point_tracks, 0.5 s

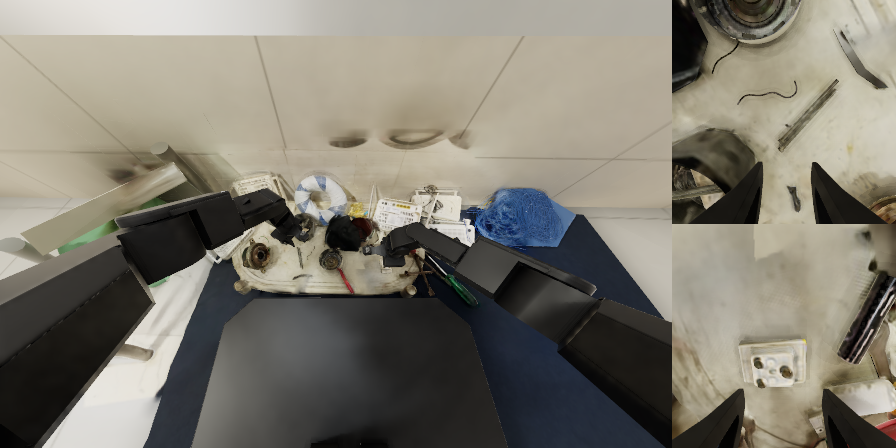R 196 134 717, 1 49 87, 0 -87 49, 49. L -156 67 723, 22 62 75, -56 71 -42, 31. Base. Camera 749, 0 -51 -86
0: (396.1, 247.0, 0.612)
1: (388.8, 268.1, 0.700)
2: (386.3, 250.7, 0.734)
10: (281.9, 221.8, 0.633)
11: (291.1, 246.6, 0.712)
12: (299.9, 236.6, 0.734)
base: (0.000, 0.000, 0.000)

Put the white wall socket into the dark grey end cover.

0: (396.6, 247.6, 0.616)
1: (389.6, 268.9, 0.702)
2: (387.1, 251.2, 0.737)
10: (291.8, 234.7, 0.630)
11: (292.3, 253.2, 0.724)
12: (305.1, 247.9, 0.735)
